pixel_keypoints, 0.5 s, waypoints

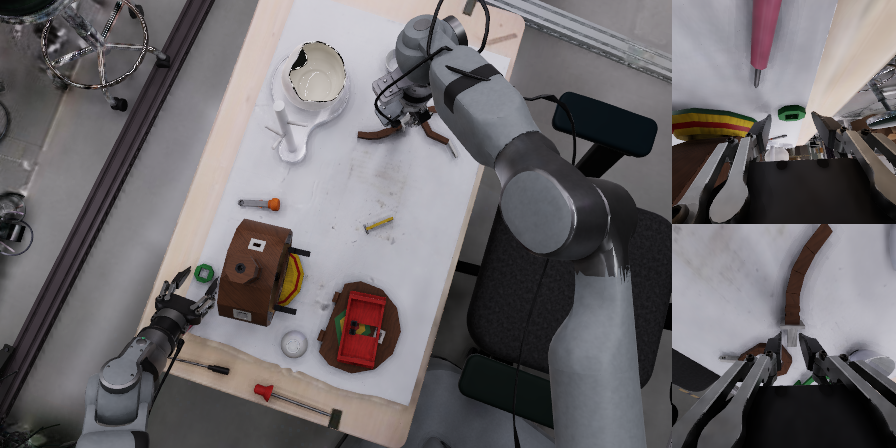R 154 -224 1054, 6 11 99, -52 -84 13, 27. L -274 105 1016, 24 -57 79, -94 -34 4, 56. Camera 1037, 1 -13 -99

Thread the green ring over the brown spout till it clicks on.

R577314504573349506569338502 L339636502361570501376578503
